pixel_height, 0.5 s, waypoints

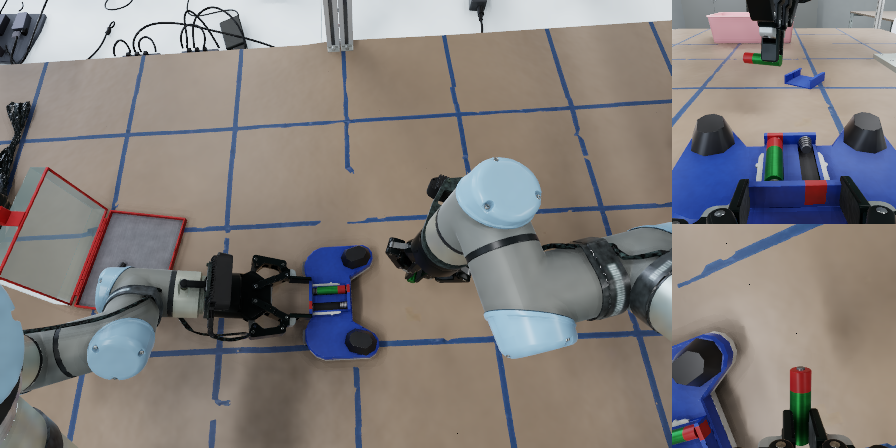R 86 720 239, -18 98 6, 93 19 -31, 13. L -94 773 214, 95 31 3, 4 0 -100, 62. Camera 823, -5 91 42, 100 6 0

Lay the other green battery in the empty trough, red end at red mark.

R366283136519415506487 L307298050500500500460
